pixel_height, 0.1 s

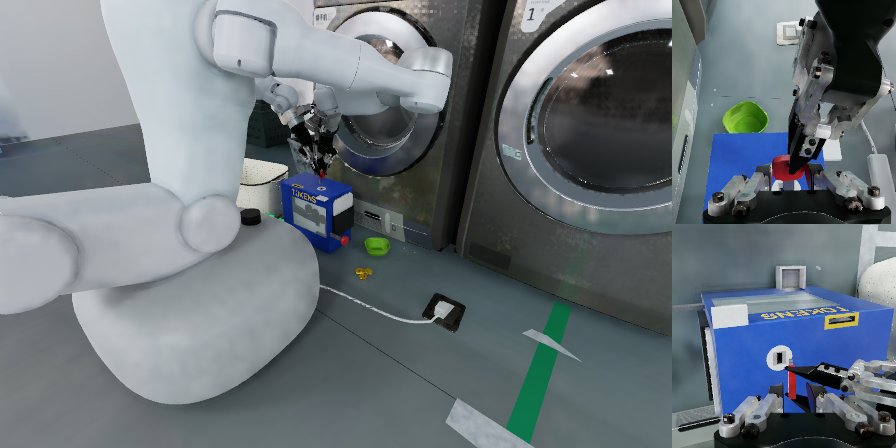R -50 408 1129, -11 91 40, -72 -35 59, 21. L -52 422 1138, 45 81 -38, -63 -1 -78, 29. Camera 728, 0 49 87, 100 0 0

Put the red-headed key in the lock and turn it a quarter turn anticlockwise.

R323173307499500500501 L322173307500500500471
